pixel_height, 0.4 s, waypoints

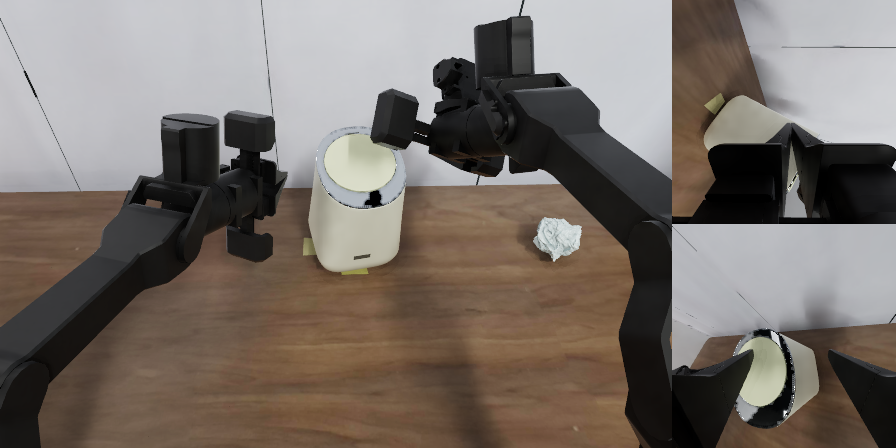R 97 376 553, -45 56 69, 87 44 21, 86. L -76 419 535, 45 35 82, 7 -93 36, 0. Camera 599, 0 69 72, 100 0 0

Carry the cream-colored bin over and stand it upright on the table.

R392153207497496499500 L297176177499502492499
